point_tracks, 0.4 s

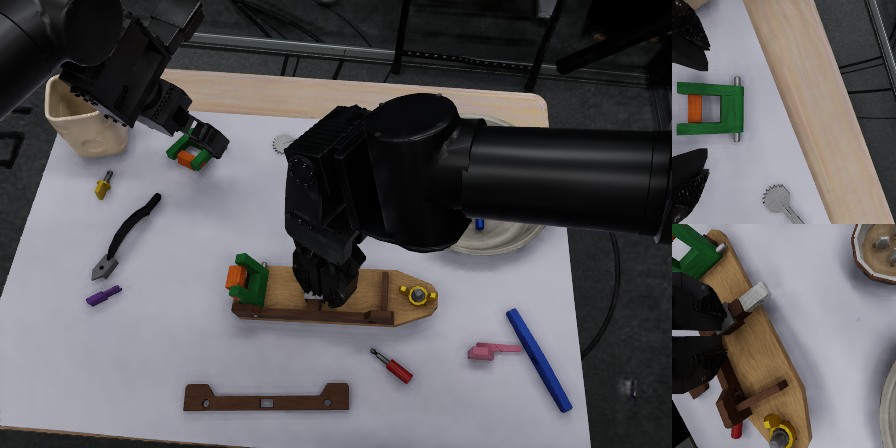R -16 86 699, -5 64 77, 82 47 -34, 5. L -219 -127 819, 10 20 97, 89 42 -18, 76. Camera 759, 0 -41 -91
0: (327.2, 232.3, 0.606)
1: (315.9, 285.3, 0.703)
2: (331.6, 295.3, 0.694)
10: (157.7, 107.4, 0.702)
11: (218.3, 152.7, 0.810)
12: (165.2, 128.1, 0.828)

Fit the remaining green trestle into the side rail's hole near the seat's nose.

0: (329.3, 235.1, 0.611)
1: (318.5, 287.4, 0.708)
2: (333.9, 297.3, 0.699)
10: (160.4, 112.6, 0.715)
11: (218.8, 156.1, 0.823)
12: (168.8, 132.9, 0.840)
